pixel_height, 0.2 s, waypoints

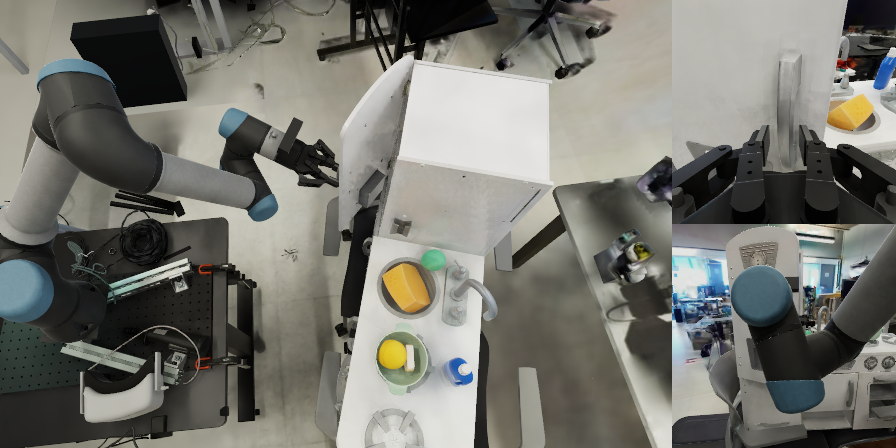R 3 896 537, 89 31 -33, -35 0 -94, 28. Camera 1133, 0 91 41, 100 0 0

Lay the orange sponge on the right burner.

R336175238500500500500
